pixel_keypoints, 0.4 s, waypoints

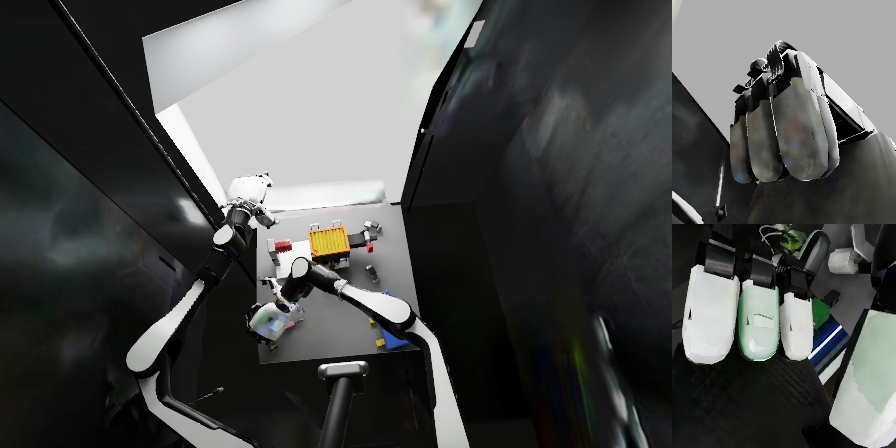R -209 288 1154, 9 54 84, 53 -73 42, 35, tips 47 99 71, 52 41 77, 23 78 2, 36 76 -13, 48 75 -28. L -186 -62 1120, 69 1 72, -20 -96 20, 91, tips 26 -135 67, 32 -20 75, 9 -85 -1, 27 -83 -16, 40 -82 -29. Camera 1189, -2 -43 -90

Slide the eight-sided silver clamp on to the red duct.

R420623505424660502439630507t500505501i500495502l500500500 L399465500432439501438498499t500501500i500499500
